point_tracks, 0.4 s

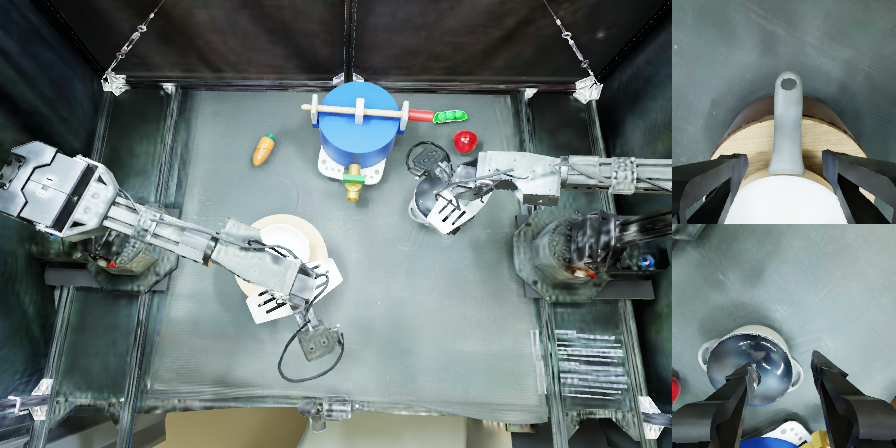R 234 -8 831, 2 30 96, -72 67 -19, 46. L -69 123 763, 0 28 96, -89 43 -13, 50. Camera 924, 0 -29 -96
0: (471.8, 198.5, 0.716)
1: (465.3, 208.9, 0.837)
2: (443.2, 231.2, 0.825)
10: (291.5, 282.2, 0.648)
11: (280.3, 300.5, 0.759)
12: (315.4, 283.1, 0.767)

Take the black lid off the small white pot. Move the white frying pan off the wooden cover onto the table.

0: (471.8, 198.6, 0.716)
1: (465.3, 209.1, 0.837)
2: (443.3, 231.2, 0.825)
10: (290.3, 282.7, 0.653)
11: (280.1, 301.2, 0.764)
12: (314.8, 284.2, 0.772)
